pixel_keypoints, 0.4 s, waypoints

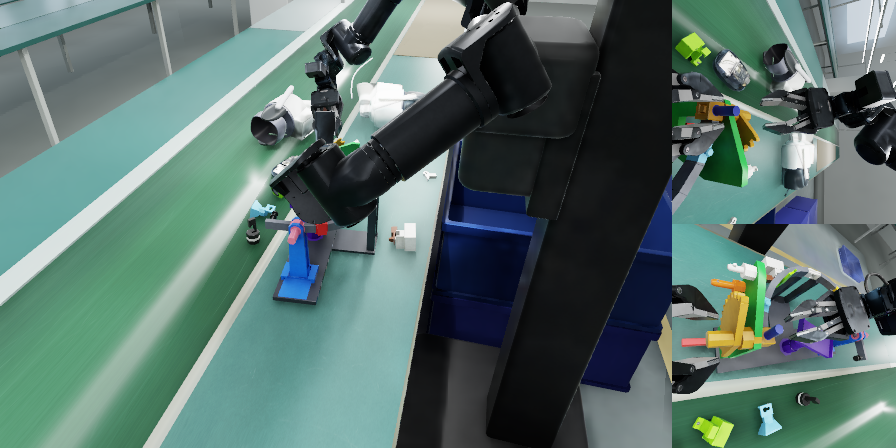R -23 -258 1420, 3 98 -17, -96 8 27, 39. L -29 -182 1306, -1 -31 95, 100 2 2, 23. Camera 788, 0 -82 -57

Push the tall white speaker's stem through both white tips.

R491307500503363499481367501 L488410498495397499482396499
